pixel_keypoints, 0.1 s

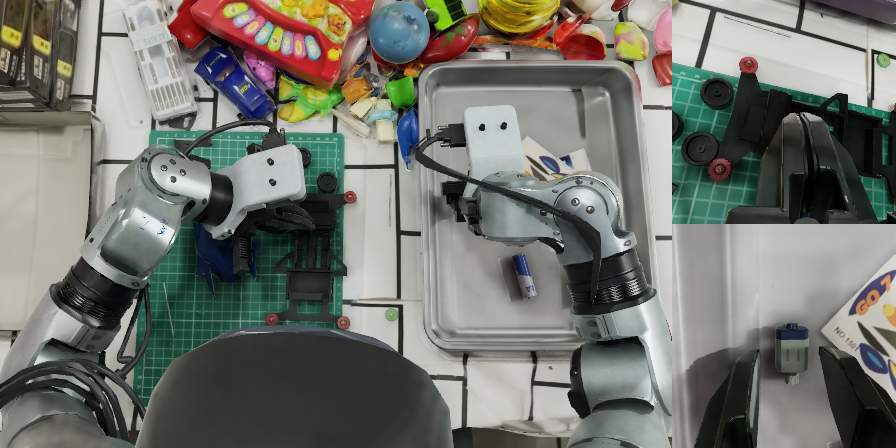R 147 -33 725, -2 -14 99, 100 -3 1, 32. L -32 0 697, 73 20 65, 10 91 -40, 0. Camera 734, 0 -17 -98

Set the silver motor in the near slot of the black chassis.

R662475512613459510656457510 L371461500470513500468487500
